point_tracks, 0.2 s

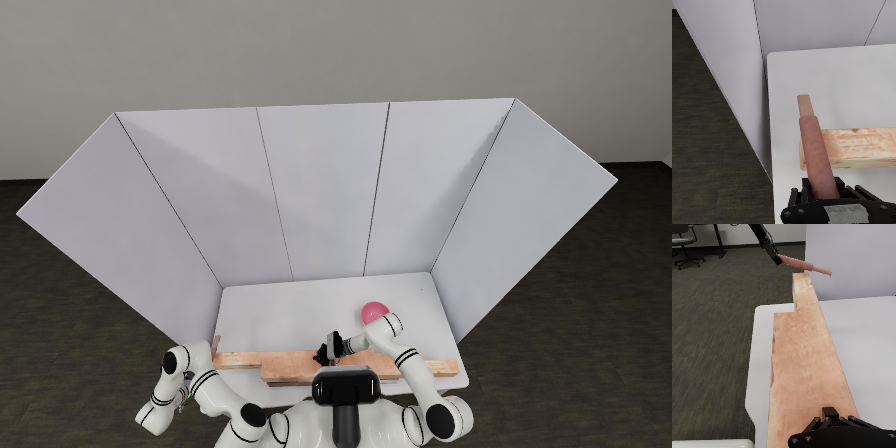R -85 569 1183, -72 47 50, -3 -75 66, 0. L -523 595 1104, -2 17 98, 100 -2 3, 30. Camera 1421, 1 -66 -75
0: (336.4, 351.2, 1.123)
1: (315.9, 360.6, 1.176)
2: (316.0, 355.6, 1.190)
10: (188.8, 386.6, 0.985)
11: (210.2, 374.2, 1.104)
12: (197.5, 374.6, 1.103)

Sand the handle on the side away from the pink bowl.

0: (336.8, 351.5, 1.123)
1: (316.6, 361.0, 1.178)
2: (316.7, 356.0, 1.191)
10: (189.2, 377.4, 0.988)
11: (206.6, 370.2, 1.103)
12: (201.5, 370.4, 1.102)
